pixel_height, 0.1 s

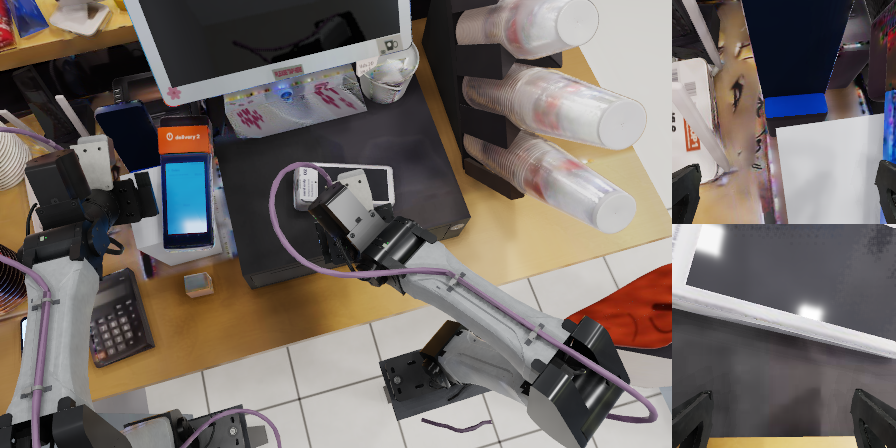R 27 821 297, -12 85 51, 96 -2 27, 70. L -349 765 343, -10 73 67, 99 0 16, 90. Camera 963, 0 94 35, 100 0 0

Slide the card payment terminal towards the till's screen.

R346216133500499502499 L108194205501500500500
